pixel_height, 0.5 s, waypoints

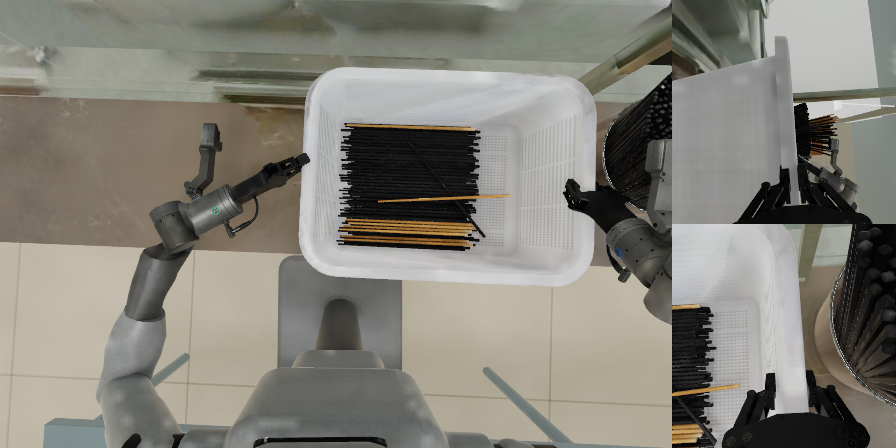R 416 678 89, 2 81 59, 100 0 -4, 29. L -66 668 134, 88 0 47, 0 -100 1, 8. Camera 837, -2 100 3, 100 2 0

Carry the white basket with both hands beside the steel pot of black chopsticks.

R580187155499499501471 L304159168500500500492
